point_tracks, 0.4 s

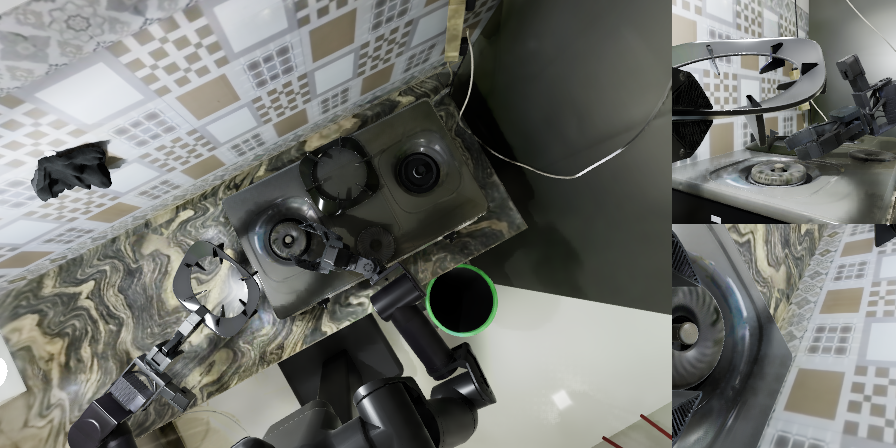R -117 48 943, -85 -27 44, 34 -94 8, 79. L -342 226 836, 63 -77 13, -3 15 99, 7. Camera 1146, -1 -10 -100
0: (330.7, 253.7, 0.890)
1: (289.6, 256.9, 0.939)
2: (301.7, 224.6, 0.947)
10: (170.0, 350.6, 0.820)
11: (204.4, 311.6, 0.850)
12: (200.4, 312.9, 0.823)

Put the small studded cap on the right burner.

0: (330.0, 254.8, 0.890)
1: (288.6, 257.9, 0.938)
2: (301.0, 225.3, 0.947)
10: (170.0, 350.6, 0.821)
11: (203.9, 311.8, 0.846)
12: (200.9, 312.7, 0.827)
